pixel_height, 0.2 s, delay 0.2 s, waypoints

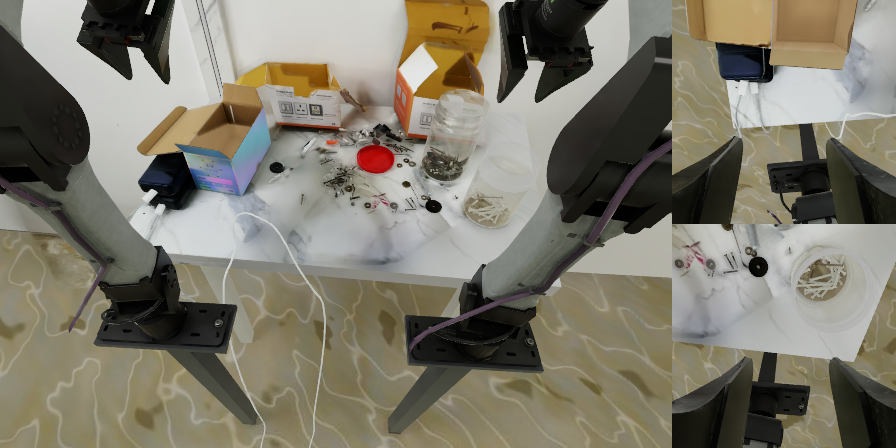R 282 281 482, -3 91 41, 100 2 4, 54. L -284 279 516, 6 91 40, 99 1 -17, 58. Camera 571, 2 78 62, 100 -2 0

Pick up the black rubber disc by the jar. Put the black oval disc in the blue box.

R486125222479456492499 L202095231486570504499
